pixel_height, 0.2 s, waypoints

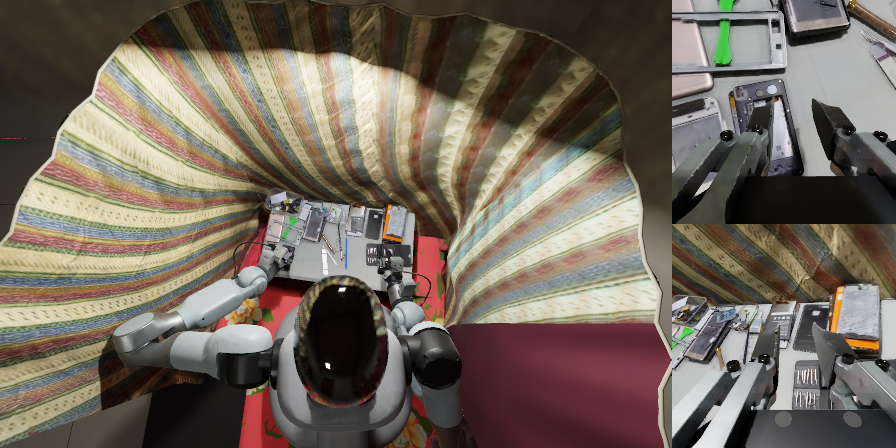R 173 1131 279, -17 45 87, 97 23 7, 27. L -211 1274 292, 29 82 50, 90 -5 -44, 31. Camera 1335, -1 95 32, 100 1 0

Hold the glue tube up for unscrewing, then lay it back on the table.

R378245193493502506499 L292252067503509498499
